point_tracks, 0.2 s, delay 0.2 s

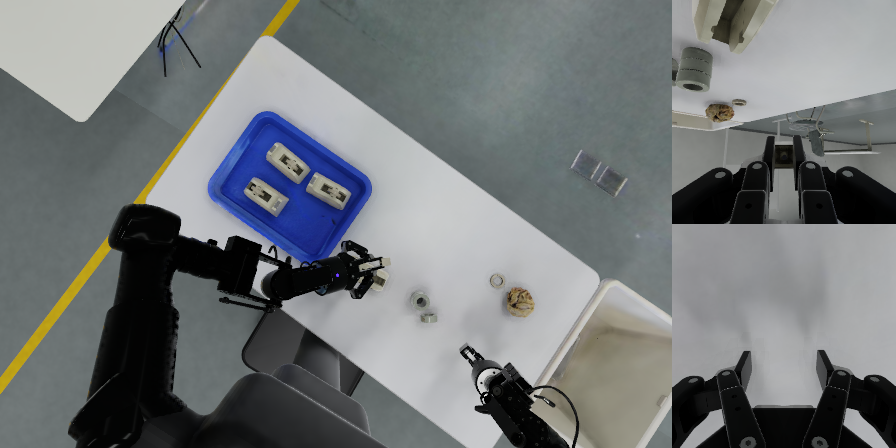R 372 355 951, 18 4 98, 67 72 -15, 61. L 97 92 852, 81 -13 58, -18 -98 4, 17. Camera 1003, 0 -3 -100
0: (488.6, 376.4, 0.833)
1: (466.6, 347.3, 0.957)
2: (489.4, 371.5, 0.945)
10: (336.0, 273.6, 0.783)
11: (375.9, 255.5, 0.853)
12: (378.8, 270.9, 0.851)

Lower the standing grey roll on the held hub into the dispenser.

0: (492.2, 364.6, 0.803)
1: (462.8, 339.3, 0.926)
2: (476.5, 370.4, 0.915)
10: (336.0, 273.7, 0.783)
11: (376.1, 256.6, 0.853)
12: (378.6, 269.7, 0.852)
